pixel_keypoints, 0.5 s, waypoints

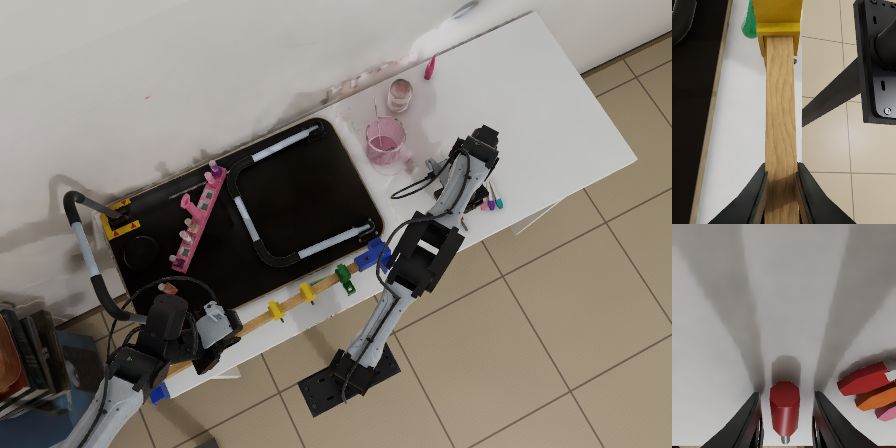R 277 -27 1284, 10 44 89, 88 -46 13, 31. L -206 222 1116, 63 0 78, 49 78 -39, 16. Camera 1249, 0 -26 -97

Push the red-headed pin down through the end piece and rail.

R626444500614488501628477499 L347682500399673503395660497
